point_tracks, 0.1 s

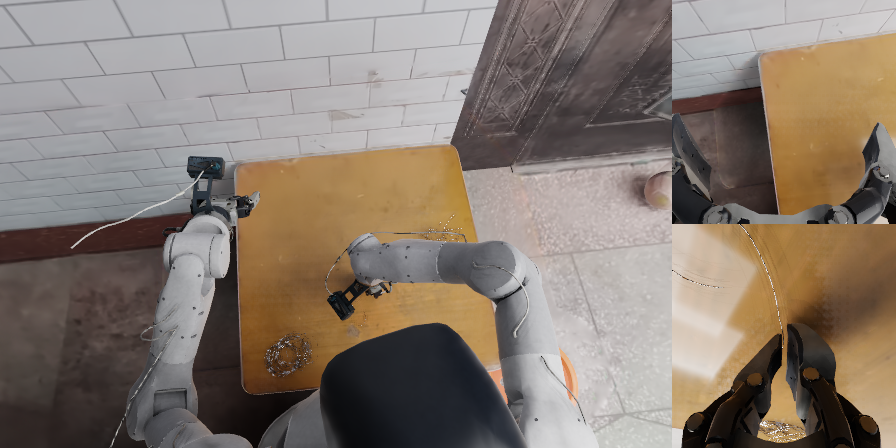R 87 175 1326, 2 40 91, -58 -74 34, 2. L -232 -69 1064, 4 -51 86, 100 2 -3, 126. Camera 1300, -2 -40 -91
0: (370.1, 275.3, 1.216)
1: (370.6, 292.3, 1.322)
2: (365.7, 286.0, 1.330)
10: (215.0, 220.1, 0.961)
11: (262.5, 192.9, 1.062)
12: (195.4, 191.5, 1.067)

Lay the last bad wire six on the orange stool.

0: (370.1, 271.2, 1.190)
1: (370.2, 288.4, 1.297)
2: (365.6, 282.5, 1.303)
